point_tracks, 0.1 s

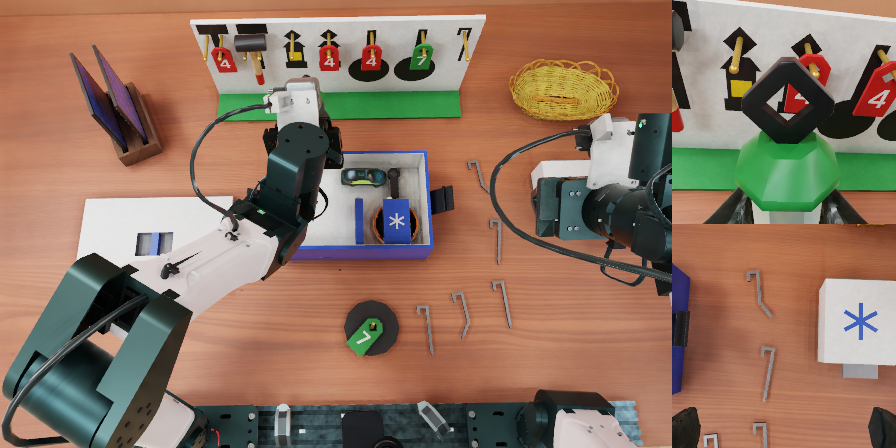R 290 -33 618, -1 -20 98, 100 -4 0, 81. L -35 -165 722, 10 -78 62, 99 1 -15, 29. Camera 795, -1 -32 -95
0: (624.9, 215.2, 0.500)
1: (528.5, 199.5, 0.617)
2: (609.2, 196.0, 0.618)
10: (300.2, 169.6, 0.648)
11: (328.7, 110.4, 0.718)
12: (295.9, 111.4, 0.725)

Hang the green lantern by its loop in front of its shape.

0: (624.7, 215.3, 0.500)
1: (528.5, 199.6, 0.618)
2: (608.8, 196.2, 0.618)
10: (291.7, 171.7, 0.694)
11: (301.6, 106.0, 0.751)
12: (288.4, 106.2, 0.751)
